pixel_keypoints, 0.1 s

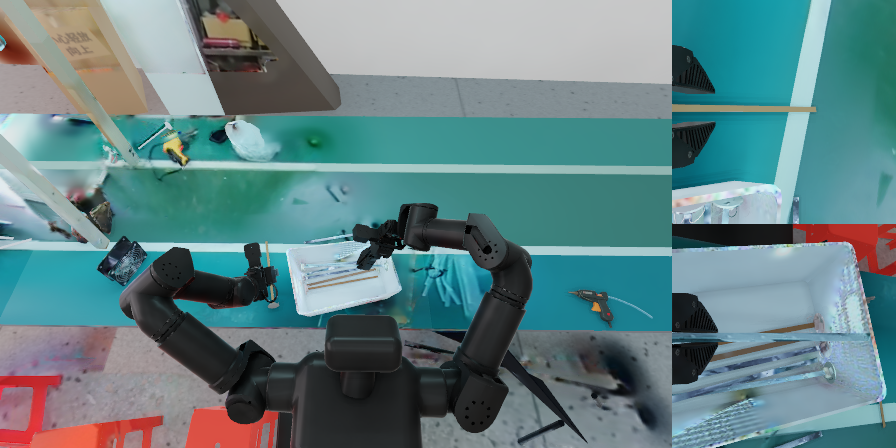R 90 145 1260, -40 54 74, -3 -81 58, 9. L -250 182 1293, -10 9 99, 98 -18 12, 27. Camera 1318, 0 -51 -86

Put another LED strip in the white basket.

R539539502525571501525564496 L428577500440572500424576500
